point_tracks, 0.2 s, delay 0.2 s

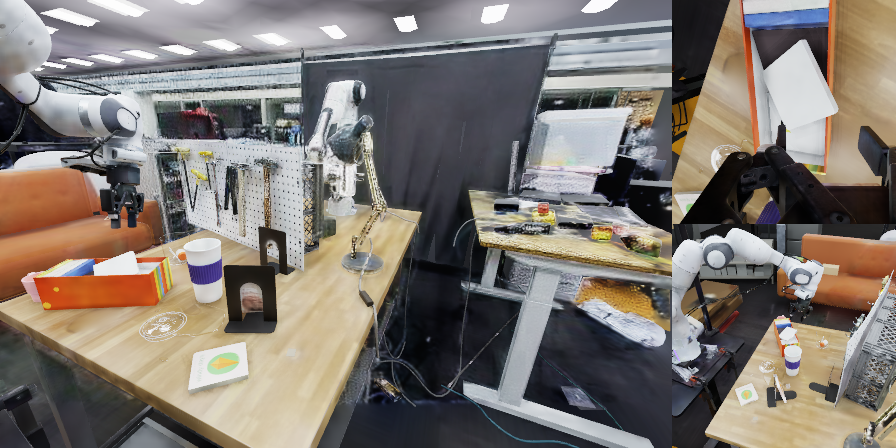R -591 4 765, -2 100 3, -7 -3 100, 63. Camera 444, 3 -95 -31
0: (123.8, 182.3, 0.762)
1: (113.1, 226.1, 0.724)
2: (133.9, 225.0, 0.807)

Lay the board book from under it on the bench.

0: (126.3, 184.6, 0.773)
1: (117.9, 227.9, 0.737)
2: (137.2, 226.4, 0.819)
